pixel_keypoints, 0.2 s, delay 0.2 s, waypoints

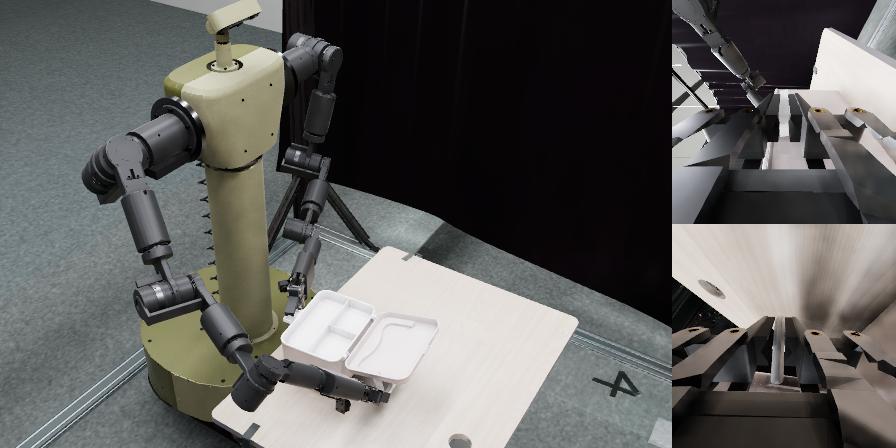R 96 379 1654, 65 31 69, -68 -16 72, 11. L -111 220 1823, -16 54 -82, 1 84 55, 8. Camera 1319, 0 -83 -56

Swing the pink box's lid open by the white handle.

R509743504542763510534755506 L466589500456638499456629501
